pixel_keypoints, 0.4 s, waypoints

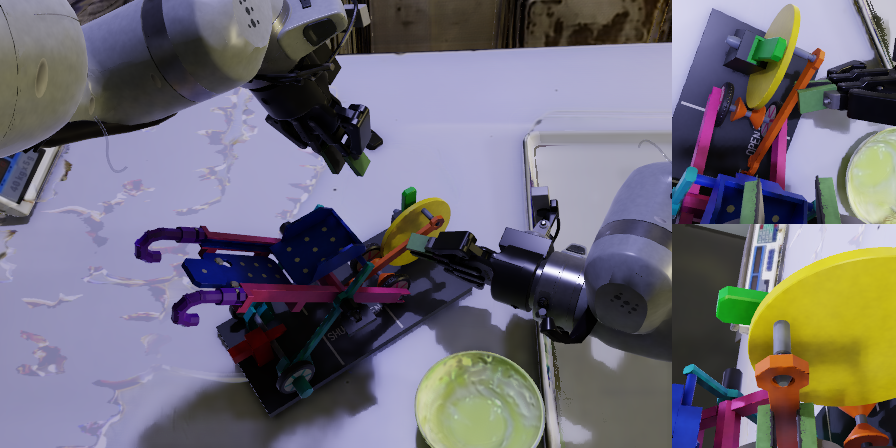R 113 28 910, -82 -27 50, 35 45 82, 13. L 14 -74 801, 47 54 70, 76 15 -63, 30. Camera 846, -9 -62 -78

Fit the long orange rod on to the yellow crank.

R668571503582526509585536497 L462302502528409503498403500
